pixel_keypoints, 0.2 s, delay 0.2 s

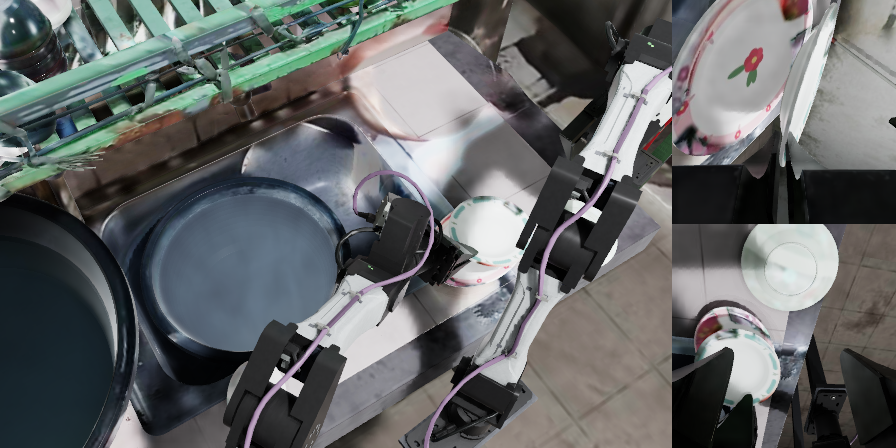R 403 -76 1042, 22 40 89, 66 61 -44, 86. L 211 45 1090, 64 -22 74, 37 -75 -55, 4. Camera 1017, 0 -53 -85

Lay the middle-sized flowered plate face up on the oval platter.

R771431601720462584779514597 L588585529629546529623558526
